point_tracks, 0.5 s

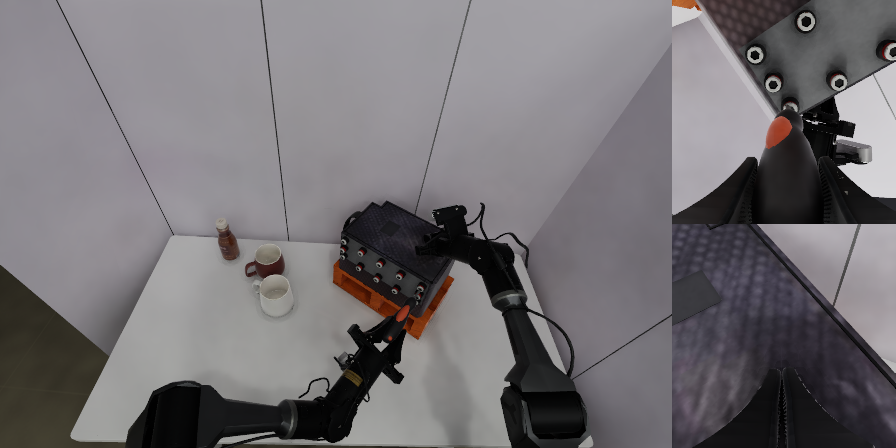R 231 36 842, -28 -11 95, 94 -22 25, 0. L 122 219 713, 62 -59 52, -66 -75 -5, 32. Camera 901, 3 -68 -74
0: (459.0, 247.0, 0.727)
1: (425.3, 239.5, 0.839)
2: (432.3, 237.7, 0.844)
10: (360.8, 374.5, 0.650)
11: (385.8, 318.8, 0.712)
12: (402.0, 336.9, 0.714)

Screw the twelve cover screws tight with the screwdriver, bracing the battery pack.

0: (458.1, 248.0, 0.733)
1: (424.6, 241.8, 0.845)
2: (431.6, 240.0, 0.850)
10: (361.9, 373.8, 0.648)
11: (391.4, 323.2, 0.710)
12: (397.8, 330.1, 0.711)
